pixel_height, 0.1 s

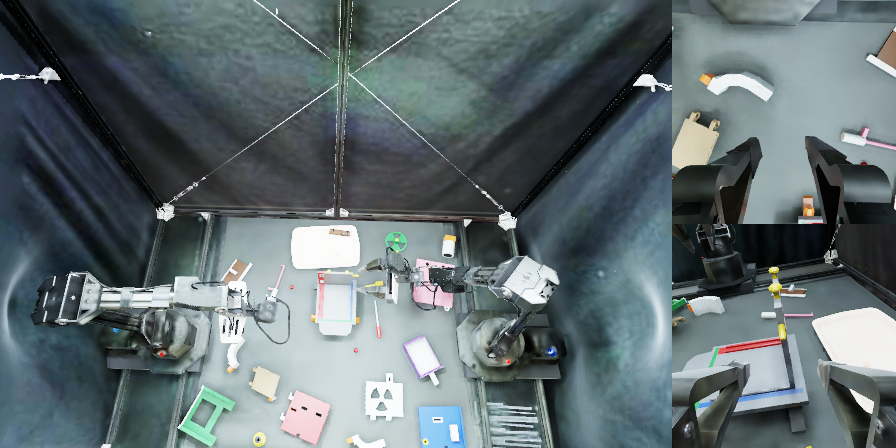R 97 1146 379, -94 33 6, 11 14 98, 56. L -242 1082 242, -1 100 0, 2 0 100, 34. Camera 1254, 2 90 44, 100 -2 0

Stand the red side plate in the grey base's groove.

R365276165501501500509 L238320171500500500501
